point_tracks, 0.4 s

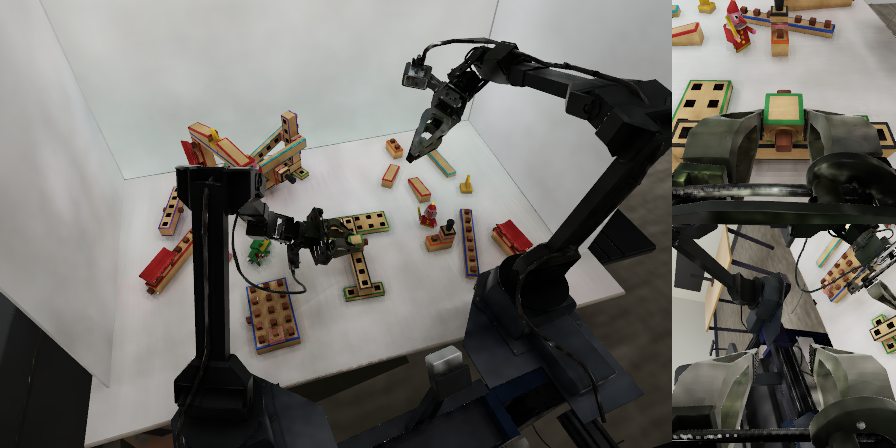R 143 -130 712, -62 78 -4, 10 13 99, 43. L 41 43 938, 87 18 46, 19 74 -64, 31. Camera 828, -1 -65 -76
0: (454.1, 102.1, 0.717)
1: (416.0, 147.3, 0.681)
2: (412.7, 157.8, 0.743)
10: (308.0, 233.4, 0.882)
11: (355.2, 250.4, 0.922)
12: (350.7, 234.0, 0.954)

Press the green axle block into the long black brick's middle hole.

0: (454.3, 102.1, 0.717)
1: (416.0, 147.3, 0.682)
2: (412.7, 157.8, 0.743)
10: (308.0, 234.1, 0.885)
11: (353.7, 246.0, 0.934)
12: (352.0, 239.6, 0.947)
